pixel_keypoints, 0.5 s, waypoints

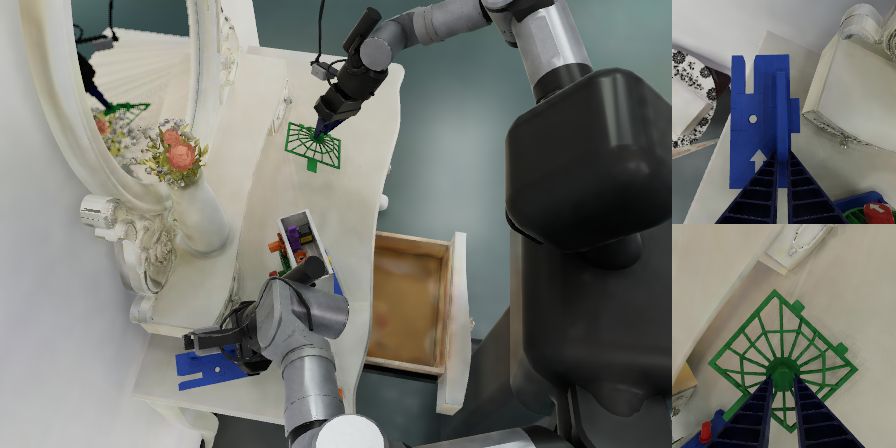R -38 -214 1292, -53 46 71, 67 -28 69, 22. L -187 224 1001, -53 37 76, -20 -93 32, 10. Camera 1124, 0 -49 -87

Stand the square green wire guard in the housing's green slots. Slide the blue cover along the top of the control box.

R528363483484409453488412445 L449657413423651433420667435
